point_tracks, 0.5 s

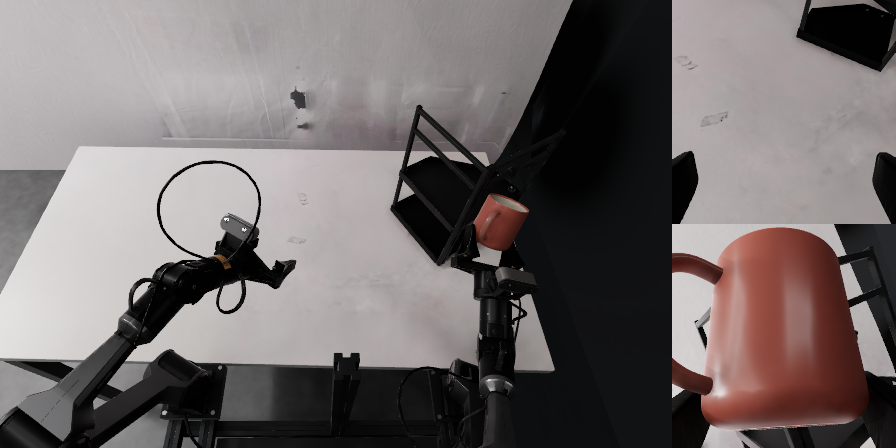R 315 25 782, 13 -94 32, 94 22 25, 83. L -135 63 799, 53 -15 84, 81 40 -44, 100. Camera 951, 2 -57 -82
0: (489.4, 294.6, 0.744)
1: (468.3, 230.8, 0.769)
2: (510.4, 241.6, 0.795)
10: (227.8, 268.2, 0.698)
11: (293.3, 266.7, 0.773)
12: (251.3, 242.0, 0.825)

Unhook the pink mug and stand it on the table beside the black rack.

0: (472.8, 295.5, 0.745)
1: (448.3, 236.6, 0.772)
2: (476.3, 235.6, 0.784)
10: (261.4, 238.6, 0.689)
11: (328.8, 249.1, 0.743)
12: (290.0, 226.3, 0.816)
